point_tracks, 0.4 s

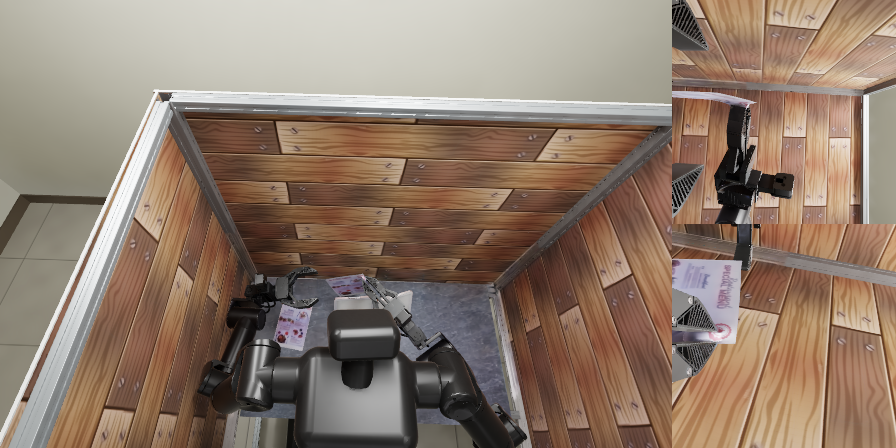R 106 201 1251, -64 -68 37, 76 -64 14, 9. L -55 218 1266, 98 -15 -14, 6 86 -51, 98. Camera 1630, 1 -51 -86
0: (389.7, 307.1, 1.207)
1: (363.1, 283.7, 1.249)
2: (369.1, 278.4, 1.253)
10: (288.3, 289.4, 1.282)
11: (321.3, 301.2, 1.236)
12: (320.0, 269.8, 1.296)

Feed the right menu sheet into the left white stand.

0: (389.7, 307.1, 1.207)
1: (364.0, 282.9, 1.250)
2: (368.3, 279.2, 1.253)
10: (300.7, 287.6, 1.277)
11: (334.2, 298.4, 1.232)
12: (332.5, 269.1, 1.288)
